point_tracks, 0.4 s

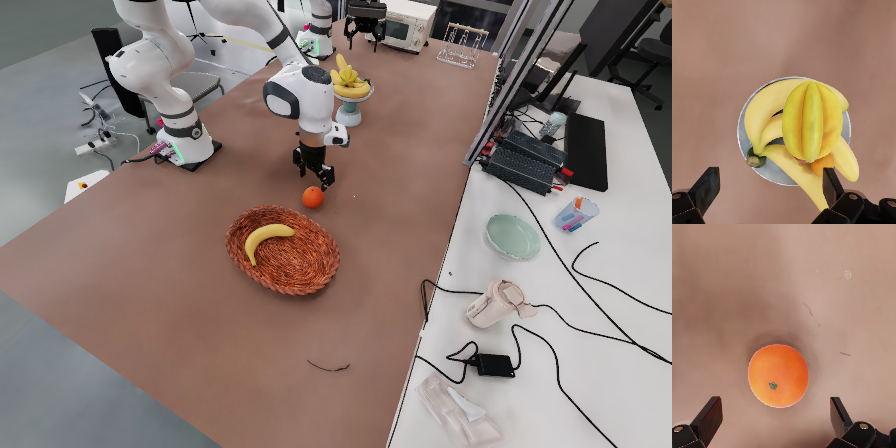R -74 -134 912, -6 58 81, 78 54 -33, 89. L 101 -660 1055, -6 57 82, -99 -12 2, 87. Camera 768, 6 -58 -81
0: (313.2, 154.6, 0.814)
1: (301.1, 175.2, 0.929)
2: (326.0, 191.5, 0.894)
10: (367.2, 12.5, 0.957)
11: (348.6, 48.7, 1.056)
12: (376.5, 51.8, 1.054)

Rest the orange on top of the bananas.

0: (313.2, 154.6, 0.814)
1: (301.1, 175.2, 0.929)
2: (326.1, 191.6, 0.894)
10: (404.3, -7.1, 1.048)
11: (384.4, 29.6, 1.137)
12: (408.7, 29.2, 1.155)
